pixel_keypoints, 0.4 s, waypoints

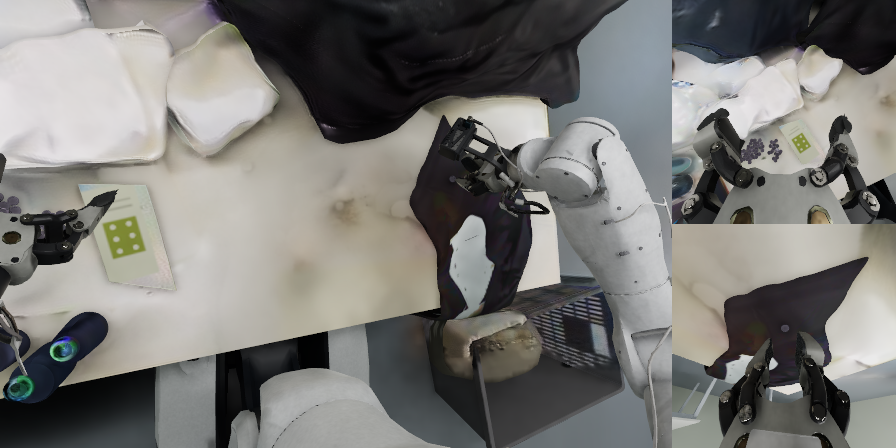R 257 -98 775, -35 -3 94, 56 -81 18, 31. L -291 -53 380, 1 -79 62, 89 29 34, 120. Camera 717, 33 1 -94

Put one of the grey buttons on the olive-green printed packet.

R670419520621443519632417518
